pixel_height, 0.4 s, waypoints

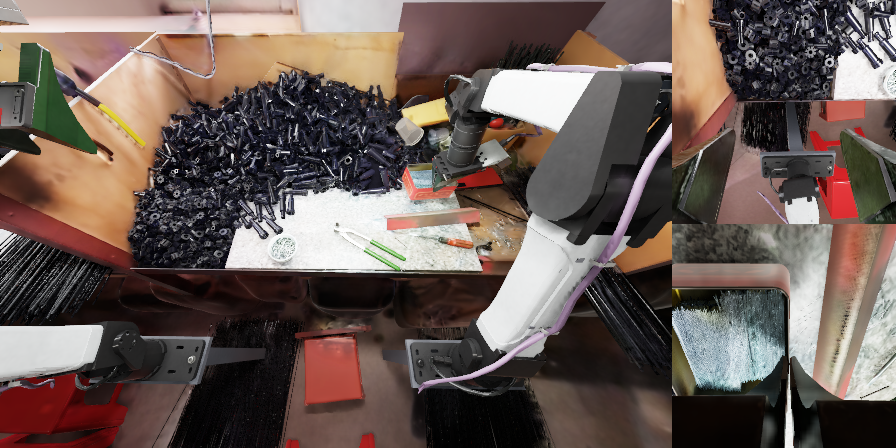R 275 437 381, 23 97 1, 11 -2 -99, 2. L -407 196 257, 3 89 46, 100 -2 -3, 87. Camera 505, -1 86 52, 100 1 0

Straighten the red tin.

R435191051496500500498 L056143309
